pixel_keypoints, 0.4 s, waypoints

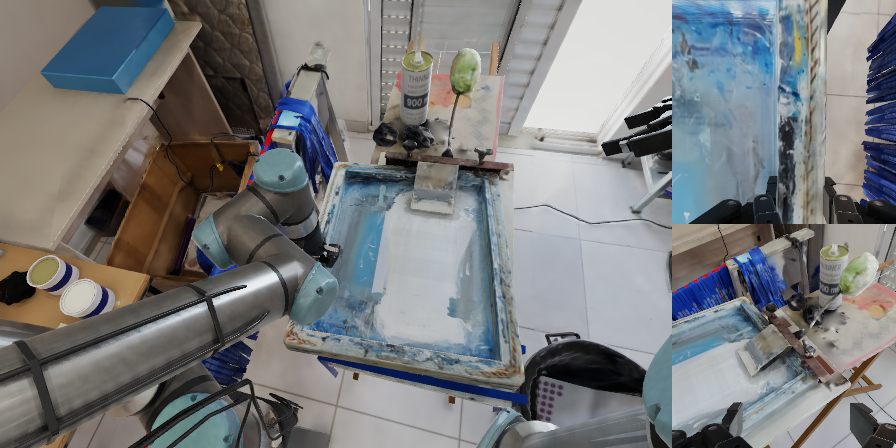R 461 -145 588, -43 9 90, 72 -57 40, 87. L -51 96 779, 10 57 81, -98 -9 19, 37. Camera 775, -13 -53 -84

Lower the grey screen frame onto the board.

R862332530756384523785352525 L467536517474573515481574524
